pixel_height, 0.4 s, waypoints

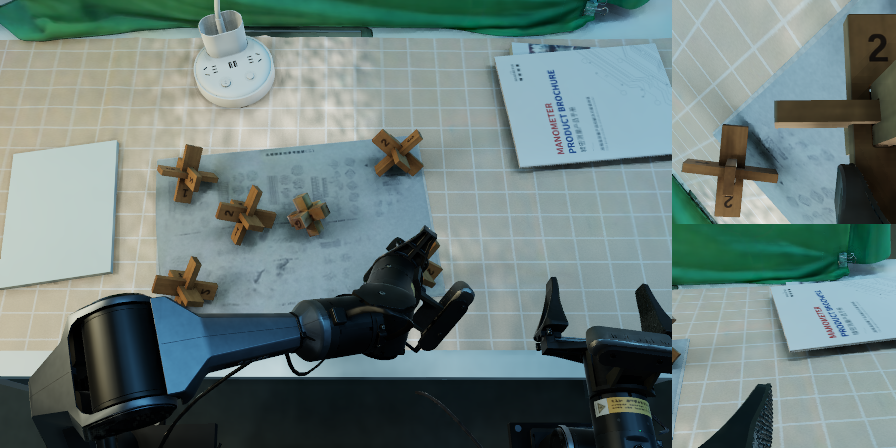R 309 685 196, 8 21 97, 100 0 -8, 100. L 85 770 270, 18 78 59, -58 57 -58, 25. Camera 855, 0 92 38, 100 0 0

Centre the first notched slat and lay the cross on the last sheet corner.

R598293170500500500500 L399261074500498499475
